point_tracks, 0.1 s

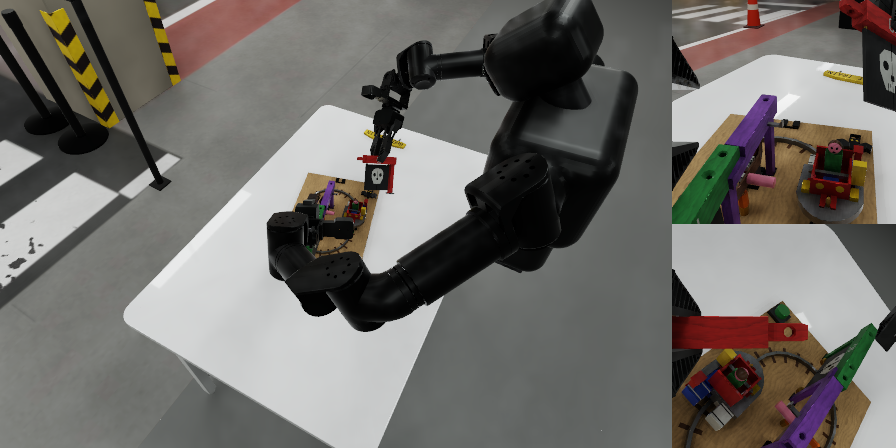R 131 -202 1289, -26 97 -2, -62 -16 77, 20. L -59 -56 1183, 12 -35 93, -2 94 35, 34. Camera 1082, 0 -63 -78
0: (387.3, 123.3, 1.291)
1: (382.0, 160.2, 1.273)
2: (373.1, 159.7, 1.304)
10: (308.3, 218.5, 1.072)
11: (315.8, 213.3, 1.193)
12: (315.8, 195.6, 1.174)

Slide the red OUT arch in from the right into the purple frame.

0: (382.6, 119.7, 1.292)
1: (377.3, 157.7, 1.296)
2: (372.4, 157.1, 1.309)
10: (308.3, 217.6, 1.071)
11: (315.9, 212.8, 1.193)
12: (316.0, 194.7, 1.173)
